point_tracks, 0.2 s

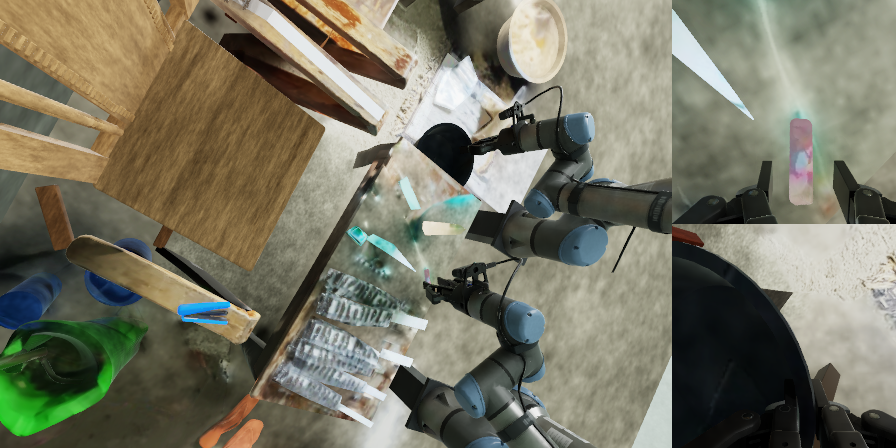R 392 -228 1109, -67 1 74, 68 -40 61, 12. L 274 168 1030, -39 -13 91, 91 -19 36, 44. Camera 1313, 39 14 -91
0: (505.3, 142.0, 1.020)
1: (462.7, 150.5, 1.099)
2: (467.7, 147.5, 1.119)
10: (463.5, 296.8, 0.920)
11: (442.5, 280.7, 1.041)
12: (424.1, 286.4, 1.018)

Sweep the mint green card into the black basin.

0: (505.2, 142.0, 1.020)
1: (463.7, 149.9, 1.103)
2: (466.7, 148.1, 1.115)
10: (463.8, 283.1, 0.891)
11: (442.0, 270.7, 1.013)
12: (423.1, 271.3, 0.988)
